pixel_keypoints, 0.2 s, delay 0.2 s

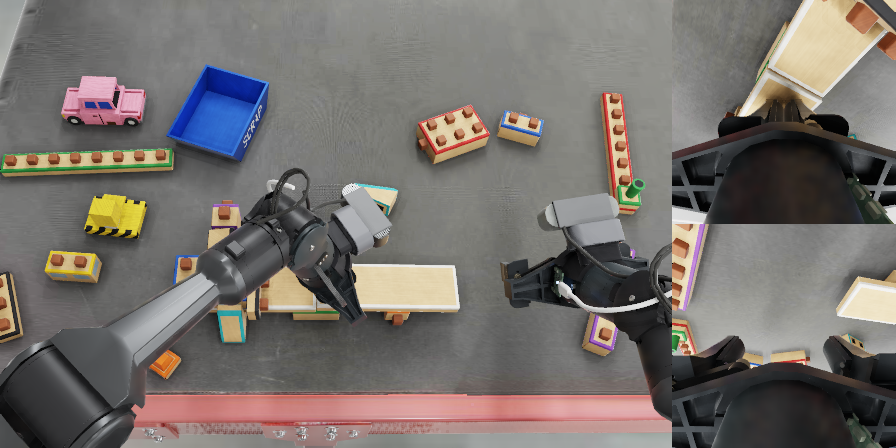R 261 52 782, -14 -12 98, -98 15 -12, 76. L -2 74 840, 21 31 93, -54 -75 38, 0. Camera 840, 3 -46 -88

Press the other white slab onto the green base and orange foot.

R763594500748554500671573499 L472565531485599525493615525
